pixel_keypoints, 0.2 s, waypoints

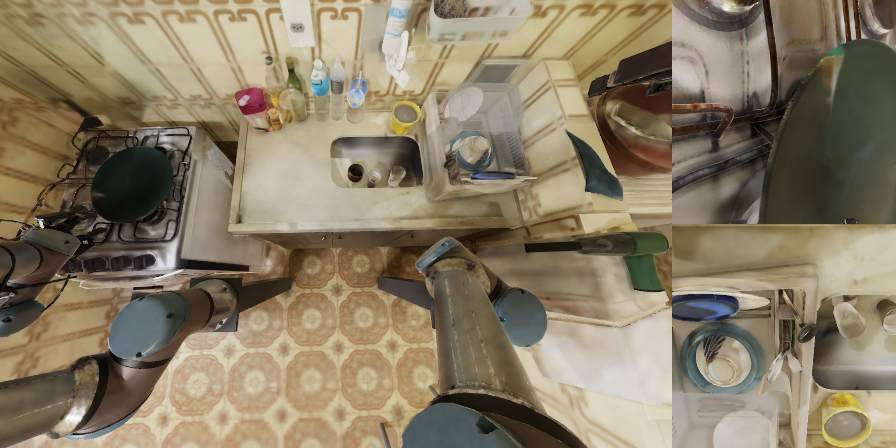R 440 -211 292, -1 -24 97, -100 1 0, 87. L -764 -4 598, 13 -51 85, 14 -84 -52, 52. Camera 857, 1 -24 -97

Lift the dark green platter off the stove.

R908211500816298500746299500 L211531513258481506270513514
